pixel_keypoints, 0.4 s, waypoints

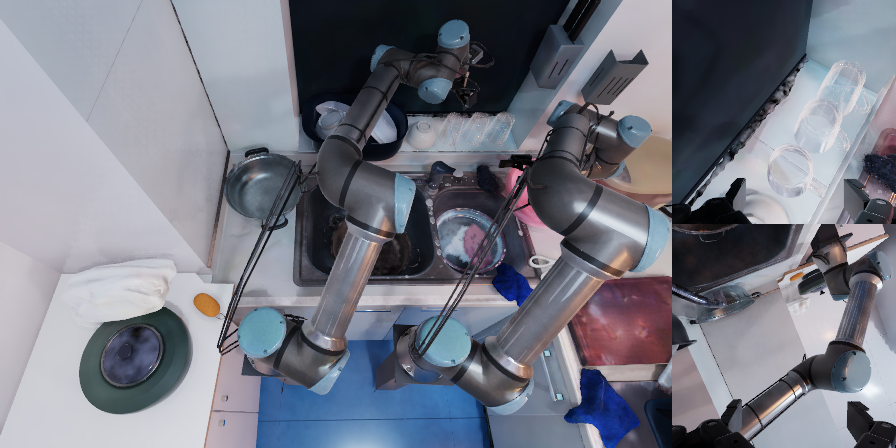R 475 -144 958, -99 7 -11, 13 61 -78, 87. L 403 -413 1156, 34 22 91, 58 72 -39, 81. Camera 1004, 1 -48 -87

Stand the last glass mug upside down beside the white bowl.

done
